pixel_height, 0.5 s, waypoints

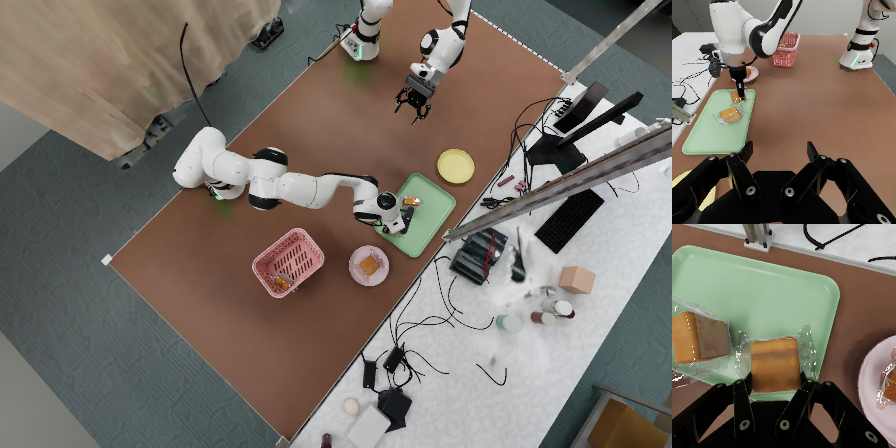R 261 1362 300, 24 97 -4, -34 5 -94, 70. L 290 1130 712, -44 74 -51, -77 -1 64, 89. Camera 1405, 0 98 21, 100 0 0

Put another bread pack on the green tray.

R392223031495498500460 L404119274500500500499
